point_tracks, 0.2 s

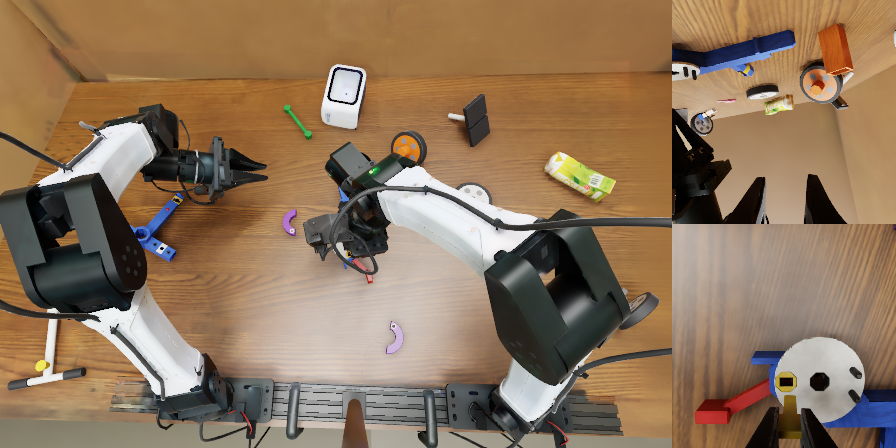R 29 40 711, -19 41 89, -24 -90 37, 12. L -146 -97 700, 89 3 46, -6 -98 20, 17. Camera 748, -5 -38 -92
0: (367.8, 218.1, 0.604)
1: (353.3, 252.3, 0.705)
2: (349.1, 237.0, 0.717)
10: (192.3, 166.1, 0.645)
11: (259.3, 163.6, 0.704)
12: (259.7, 182.3, 0.697)

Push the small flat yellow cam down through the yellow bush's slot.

0: (366.5, 219.6, 0.611)
1: (351.0, 251.7, 0.713)
2: (348.4, 242.3, 0.720)
10: (192.3, 166.1, 0.645)
11: (259.3, 163.7, 0.704)
12: (259.8, 182.2, 0.697)
